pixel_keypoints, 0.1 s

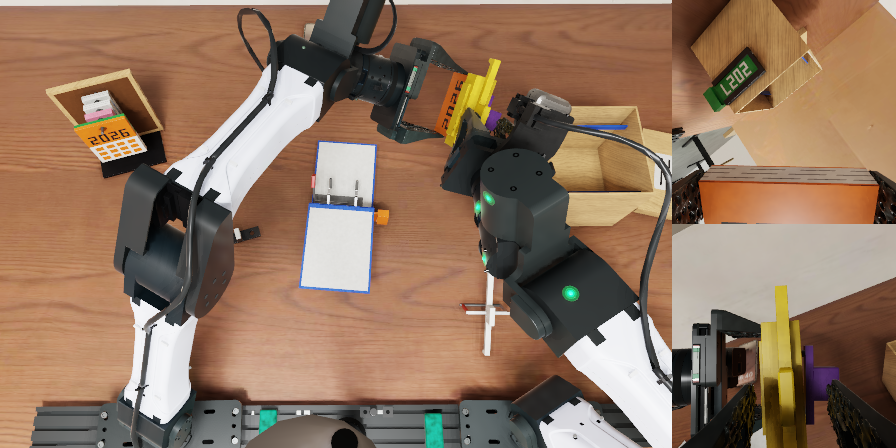R 171 -118 648, 1 -78 63, 95 21 25, 40. L 145 -162 743, 89 16 43, 30 -91 -29, 80. Camera 883, 0 -34 -94

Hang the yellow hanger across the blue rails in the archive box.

R665461496620336495668356499 L531282500616286508600350492
